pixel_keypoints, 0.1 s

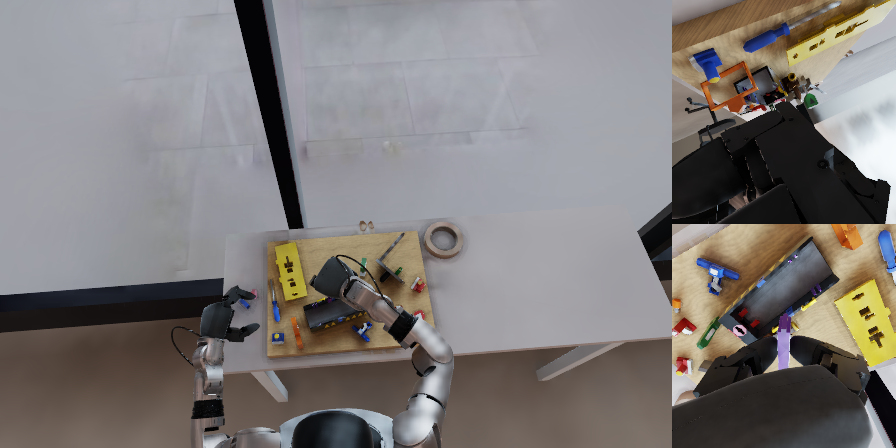R -5 157 1080, 6 34 94, -94 -31 17, 10, tips -10 69 124, -10 86 122, -47 34 57. L -195 204 1059, 88 -8 46, -14 -99 8, 54, tips 30 45 121, 32 108 127, 51 33 44. Camera 1173, -2 -49 -87

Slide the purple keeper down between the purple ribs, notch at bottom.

R485585505491605505483603502i500500500 L366643500416604500420655500t500500500i500500500
